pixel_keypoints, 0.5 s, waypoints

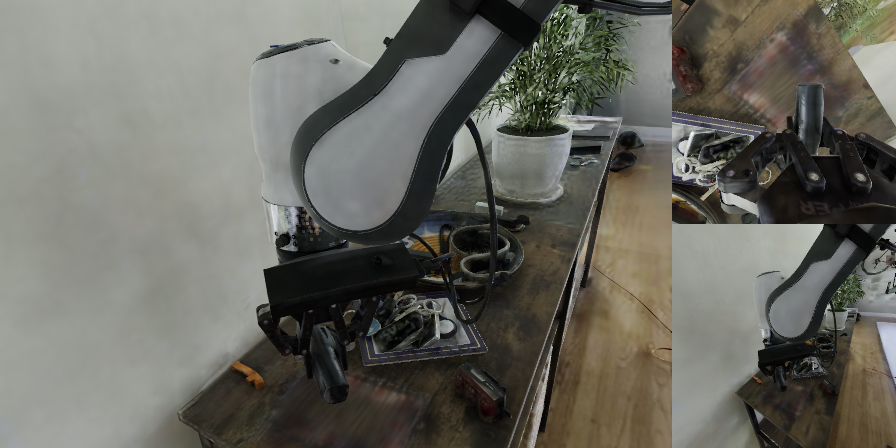R -12 163 519, 7 91 42, -96 17 -20, 36. Camera 431, -7 -90 -42

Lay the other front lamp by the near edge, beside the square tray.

R647479603647604588633608601
